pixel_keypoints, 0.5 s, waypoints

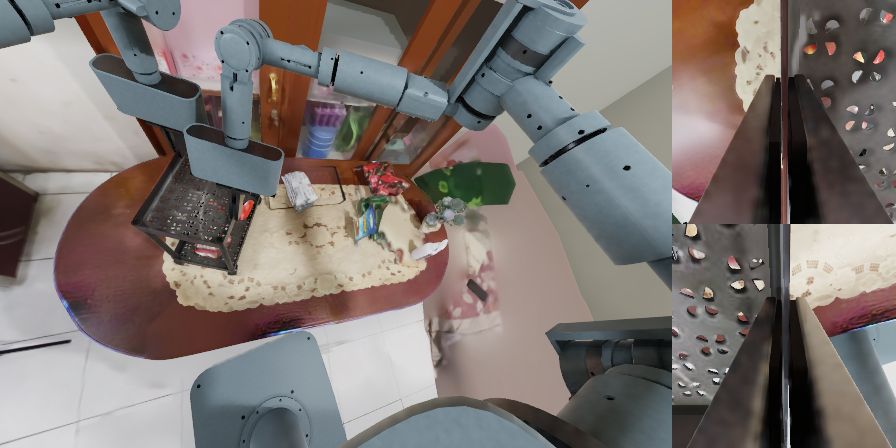R -222 -27 509, -31 64 71, 95 25 19, 2. L -362 -173 530, -29 41 87, 95 25 20, 2. Base. Head -27 68. Camera 784, 29 -41 -86

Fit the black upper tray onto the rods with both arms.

R401417505397480505404483503 L326323504348391502341388505 B500500500 E500500
